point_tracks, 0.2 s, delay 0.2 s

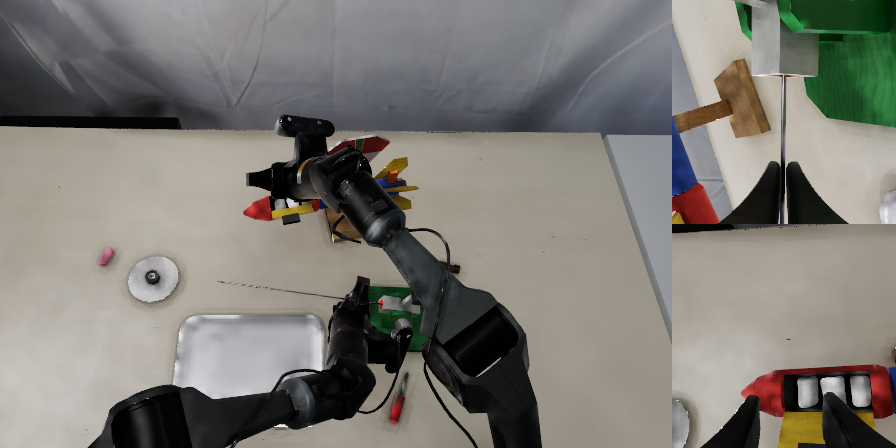R -81 -69 844, -40 -4 92, 92 -1 40, 32. L 27 134 871, 6 -36 93, -26 90 36, 2. Camera 926, 4 -48 -88
0: (312.9, 178.8, 0.735)
1: (271.2, 181.2, 0.834)
2: (301.6, 181.9, 0.855)
10: (349.5, 344.1, 0.759)
11: (350.3, 308.5, 0.875)
12: (353.8, 297.8, 0.867)

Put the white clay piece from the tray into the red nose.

0: (312.9, 178.9, 0.735)
1: (271.0, 181.2, 0.834)
2: (301.9, 181.9, 0.855)
10: (359.0, 345.1, 0.765)
11: (359.1, 309.2, 0.880)
12: (362.3, 299.4, 0.873)
